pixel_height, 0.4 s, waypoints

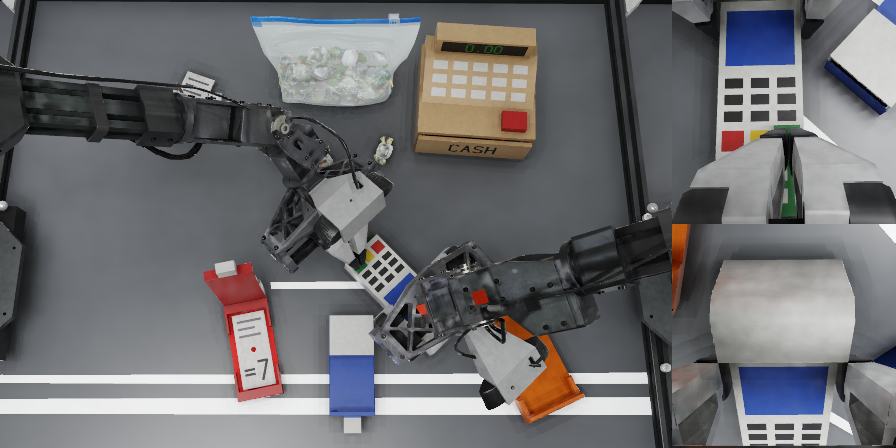R 89 807 134, -16 98 13, -72 -3 -69, 55. L 17 778 185, 44 77 -46, -72 -1 -69, 0. Camera 826, -1 96 28, 100 1 0

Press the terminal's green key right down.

R418306015500500499459 L352264028499500501500
